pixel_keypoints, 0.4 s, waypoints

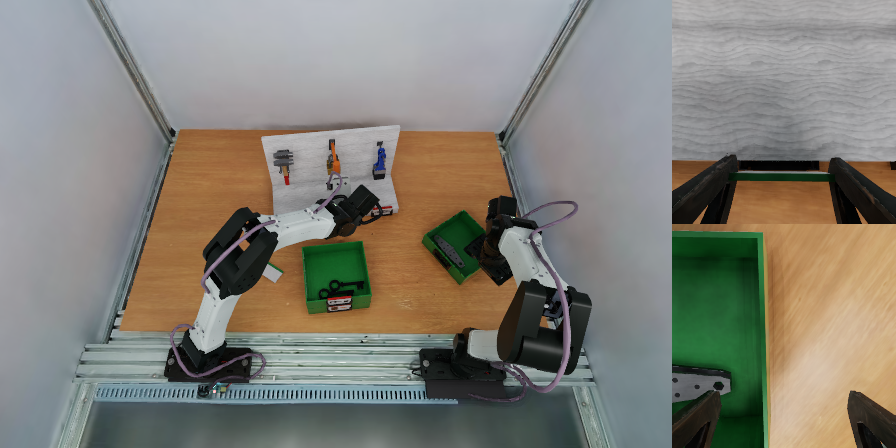R 390 110 949, 22 41 89, 55 70 -45, 75. L 7 -41 1042, -7 -23 97, 99 -10 5, 55. Camera 951, 1 -50 -86

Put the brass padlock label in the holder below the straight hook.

R662528497640528500668574499 L506491502508475501496477502
